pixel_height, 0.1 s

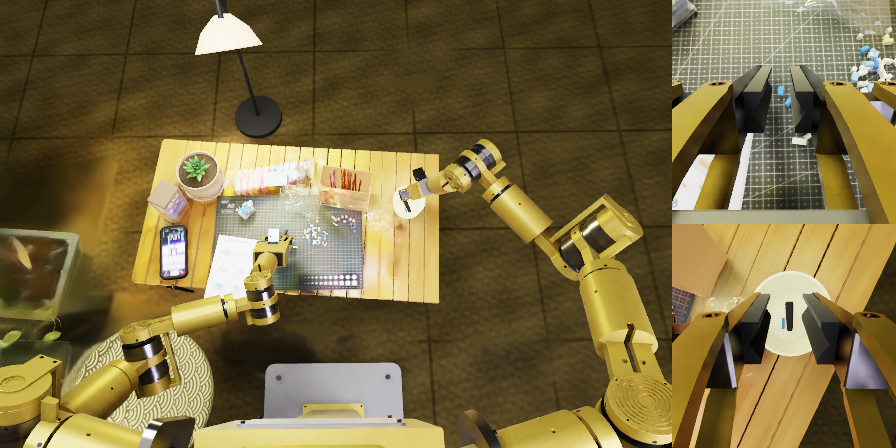R 193 1253 543, -12 94 32, 94 0 34, 25. L -184 1343 448, 1 83 56, 100 0 -2, 14. Camera 1379, -1 94 34, 100 2 0

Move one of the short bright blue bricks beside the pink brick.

R410192127500500500501 L281235034500499500500
